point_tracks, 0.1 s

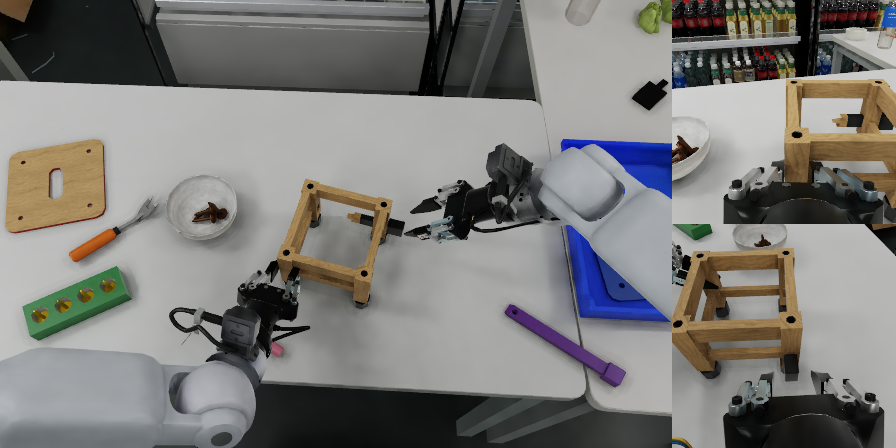R 127 -3 907, -62 19 76, 29 -85 45, 42. L -75 61 886, 24 -52 82, 96 25 -13, 24. Camera 896, 0 -45 -89
0: (471.5, 207.4, 0.816)
1: (408.4, 238.6, 0.893)
2: (417.0, 206.8, 0.921)
10: (263.4, 310.1, 0.788)
11: (302.4, 265.4, 0.883)
12: (276.6, 258.4, 0.889)

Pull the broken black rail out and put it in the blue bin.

0: (470.3, 208.2, 0.817)
1: (407.7, 239.2, 0.895)
2: (416.1, 208.1, 0.922)
10: (263.3, 310.0, 0.788)
11: (295.2, 263.4, 0.885)
12: (283.5, 260.2, 0.887)
